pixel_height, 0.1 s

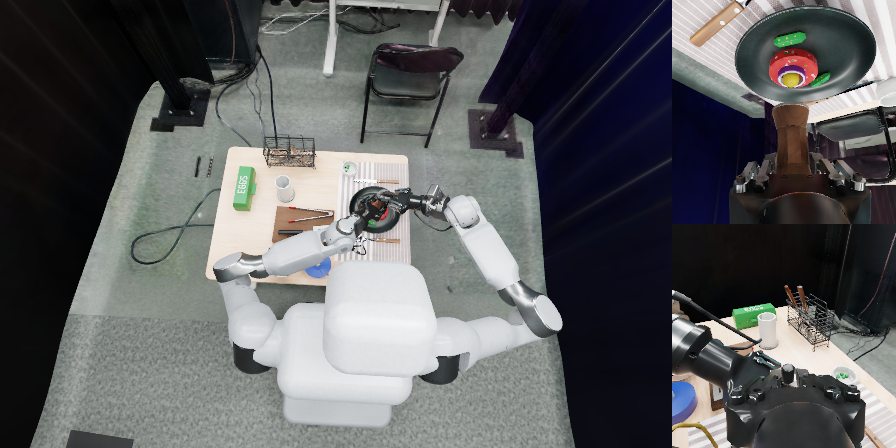R 159 1117 526, -79 48 39, 44 0 90, 17. L 184 1186 548, 55 49 68, -78 1 63, 38. Camera 1351, 1 94 35, 100 -1 0

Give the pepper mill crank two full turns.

R381197232500501500494 L382198164500499500462
